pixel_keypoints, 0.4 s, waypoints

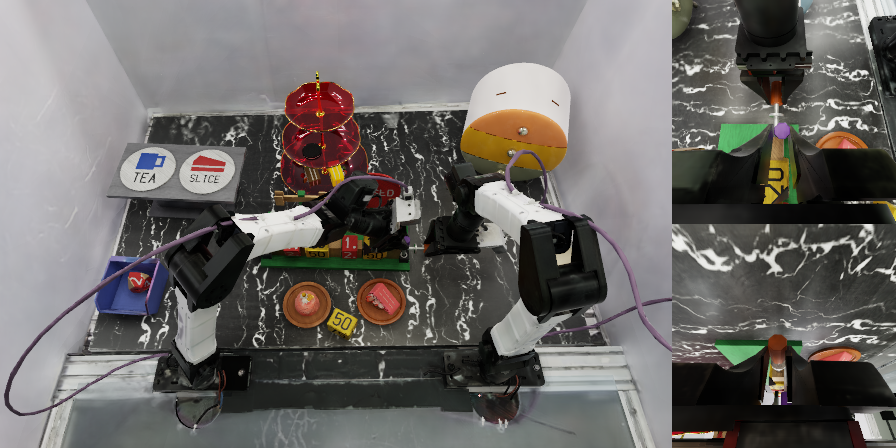R 225 58 998, -8 51 86, -4 86 -51, 20. L 154 40 949, 90 24 37, -3 87 -50, 17. Camera 940, -2 -51 -86

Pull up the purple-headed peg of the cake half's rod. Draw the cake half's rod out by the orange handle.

R611498500595529497596545502 L523510511569539513568521509
